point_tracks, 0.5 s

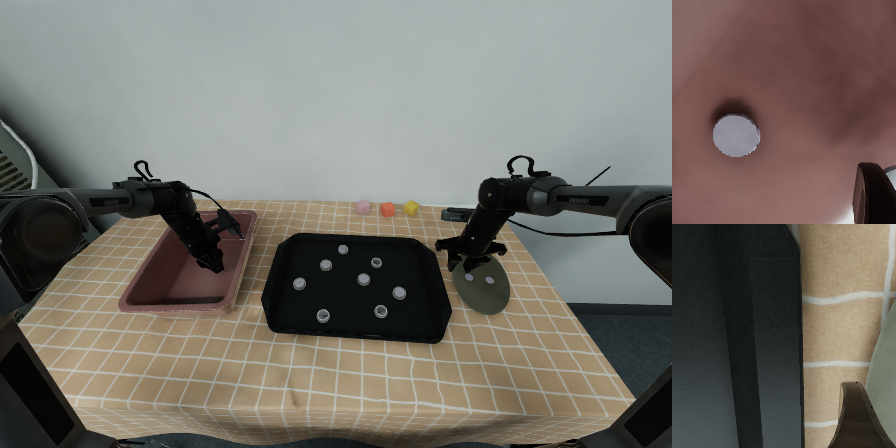R 299 101 594, 0 71 71, 100 6 -7, 32. L -301 103 616, 4 69 73, 67 52 -53, 18. Camera 534, 0 -73 -68
0: (479.0, 231.9, 0.509)
1: (447.8, 264.9, 0.596)
2: (469.9, 266.4, 0.592)
10: (194.4, 233.5, 0.529)
11: (219.7, 269.6, 0.606)
12: (213.4, 260.3, 0.626)

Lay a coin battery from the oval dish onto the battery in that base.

0: (510.9, 237.3, 0.501)
1: (474.7, 267.6, 0.593)
2: (497.9, 272.9, 0.581)
10: (189.9, 228.1, 0.515)
11: (215.6, 265.0, 0.594)
12: (210.3, 257.1, 0.611)
